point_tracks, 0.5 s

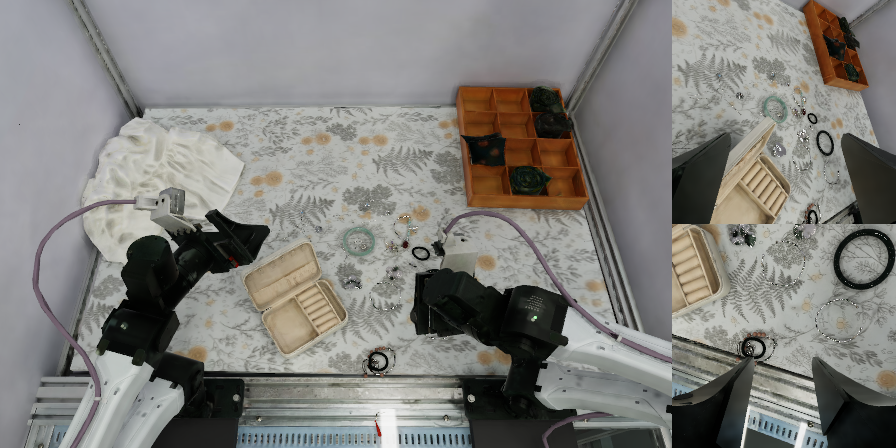R 159 153 849, -30 -11 95, 95 -6 29, 49. L -160 14 841, 45 -65 61, 72 -13 -68, 92. Camera 971, -2 -51 -86
0: (464.8, 334.0, 0.735)
1: (409.1, 314.1, 0.839)
2: (444.8, 309.5, 0.859)
10: (200.7, 282.7, 0.768)
11: (263.8, 228.1, 0.803)
12: (225.5, 236.1, 0.879)

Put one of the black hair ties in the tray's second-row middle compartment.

0: (430.8, 340.3, 0.763)
1: (395.2, 332.5, 0.877)
2: (422.2, 329.5, 0.885)
